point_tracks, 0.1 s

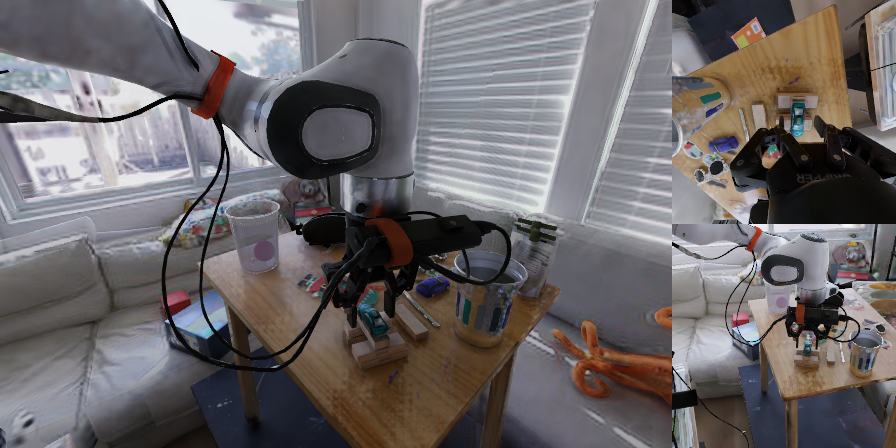R 51 134 449, 2 92 39, -94 14 -30, 57. Camera 355, -3 -92 -38
0: (373.3, 241.7, 0.403)
1: (393.9, 309.0, 0.460)
2: (346.5, 320.9, 0.438)

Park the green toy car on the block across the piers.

0: (374.4, 239.7, 0.401)
1: (395.5, 307.7, 0.458)
2: (348.5, 319.8, 0.436)
